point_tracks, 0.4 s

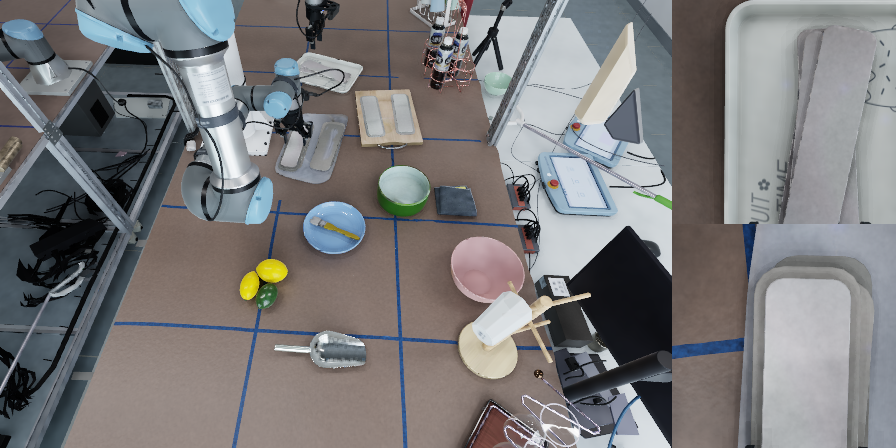R -155 -313 1400, 0 57 82, 98 15 -10, 70. L -87 -793 1610, 0 56 83, -39 76 -52, 68. Camera 1007, 0 -56 -83
0: (292.3, 116.5, 1.301)
1: (283.9, 140.5, 1.405)
2: (306.9, 143.5, 1.396)
10: (315.0, 15.0, 1.511)
11: (312.0, 48.5, 1.587)
12: (320.4, 38.3, 1.633)

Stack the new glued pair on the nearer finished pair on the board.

0: (292.7, 118.7, 1.311)
1: (282.9, 142.1, 1.415)
2: (308.6, 145.5, 1.405)
10: (315.1, 15.0, 1.511)
11: (312.1, 48.4, 1.587)
12: (320.4, 38.2, 1.633)
